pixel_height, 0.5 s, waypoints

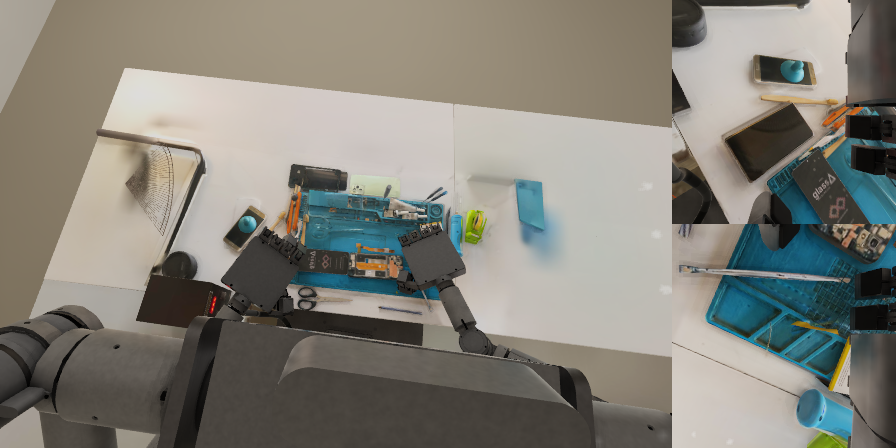R 232 1000 165, 20 95 -24, -47 -12 -88, 72, tips -106 -35 153, -141 -109 146, -121 -131 149, -52 -80 42, -35 -101 41. L -152 885 144, -25 96 10, -10 -13 99, 76, tips -107 43 150, -142 125 146, -117 143 148, -47 84 40, -29 104 40. Camera 1035, 0 96 30, 100 0 0

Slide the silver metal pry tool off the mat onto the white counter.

R418281035500499500498t500500500i501501500m500501499r500500500l500500499 L278273151500500500499t500500500i500500500m500500500r500500500l500500500
